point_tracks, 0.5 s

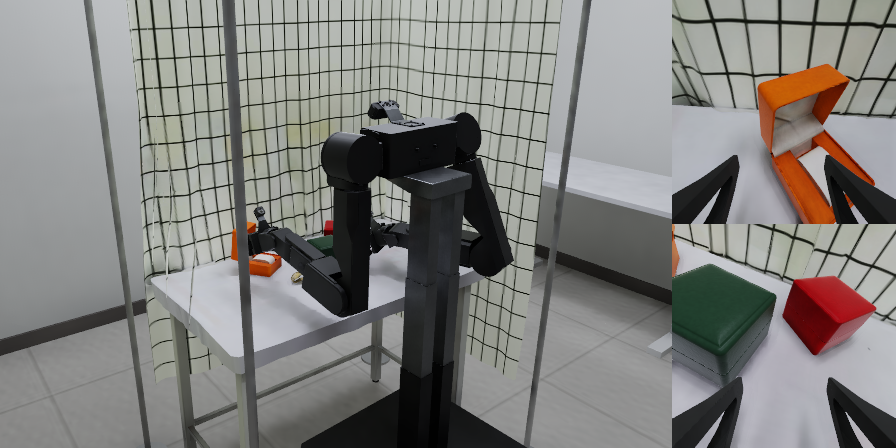R 88 60 2040, -67 16 73, 58 -50 64, 66. L -267 57 1898, -60 7 80, 76 -25 59, 68. Camera 834, 0 -94 -34
0: (387.0, 236.5, 1.953)
1: (354.5, 248.0, 2.012)
2: (368.3, 235.0, 2.068)
10: (272.0, 239.8, 1.803)
11: (264.4, 238.0, 1.924)
12: (241.2, 245.4, 1.872)

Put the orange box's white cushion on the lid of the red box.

0: (386.5, 241.5, 1.931)
1: (355.2, 253.7, 1.993)
2: (365.0, 239.8, 2.038)
10: (272.1, 239.9, 1.803)
11: (264.3, 238.0, 1.924)
12: (241.2, 245.4, 1.872)
